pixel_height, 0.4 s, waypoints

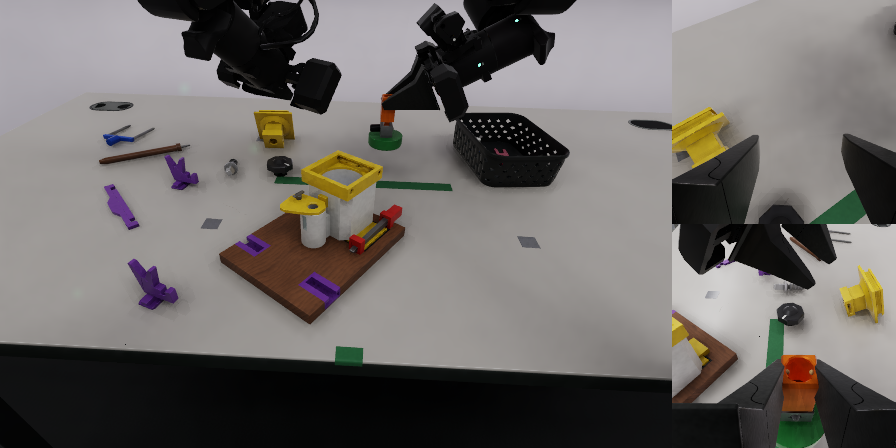R 84 173 536, -87 49 4, 5 -1 100, 20. L -52 181 566, 42 64 65, 83 4 -56, 52. Camera 301, 1 60 80, 100 -2 0

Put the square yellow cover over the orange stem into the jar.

R379069189500531500487 L274114092505450495500
